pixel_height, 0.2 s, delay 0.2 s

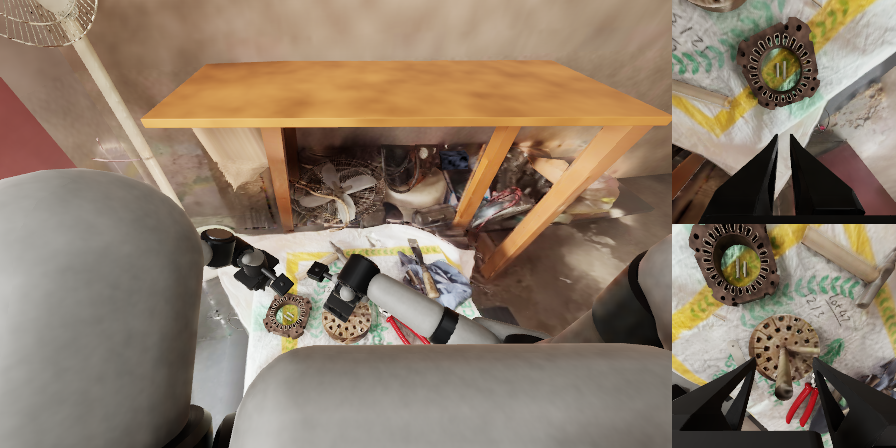R 16 642 330, -16 97 19, 52 -9 85, 69. L -201 636 376, 0 100 1, -57 1 -82, 13. Base. Camera 761, 0 72 70, 100 0 0

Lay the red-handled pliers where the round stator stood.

R348306118500500499501 L264286125 B500500500
